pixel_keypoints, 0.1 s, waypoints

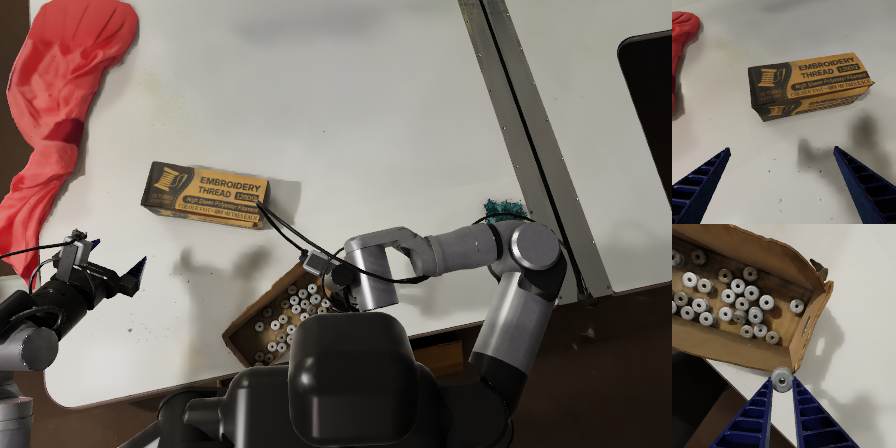R 22 139 1101, -18 20 96, 46 -85 27, 20. L -437 55 1025, 27 -55 79, 94 33 -9, 103. Camera 1221, 1 -29 -96

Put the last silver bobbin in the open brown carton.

R495587498485606500491588497
